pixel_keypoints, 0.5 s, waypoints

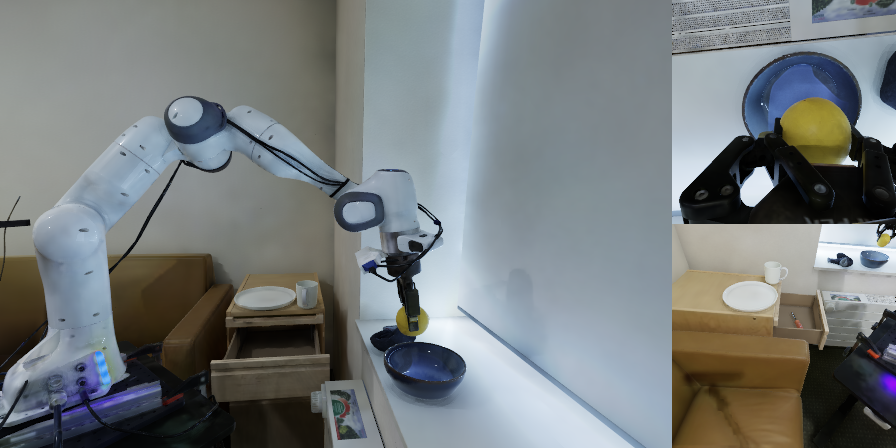R 170 222 759, 15 98 13, 3 -14 99, 61. Camera 713, 1 -99 -13

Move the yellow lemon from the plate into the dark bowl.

R576583504584665529580653476
